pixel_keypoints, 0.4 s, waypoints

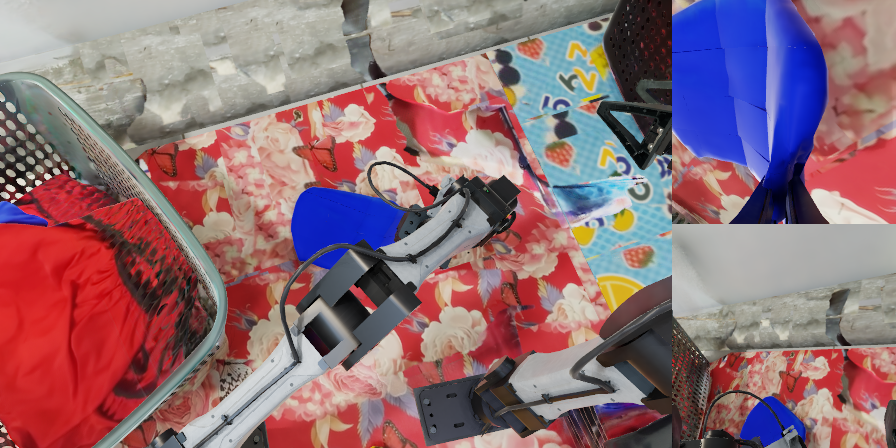R 333 -140 592, -67 -54 51, 73 -38 56, 98. L 120 31 925, -37 13 92, 80 55 24, 9. Camera 1009, 0 -30 -95

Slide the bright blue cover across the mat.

R884388500 L607506476574522478565513481
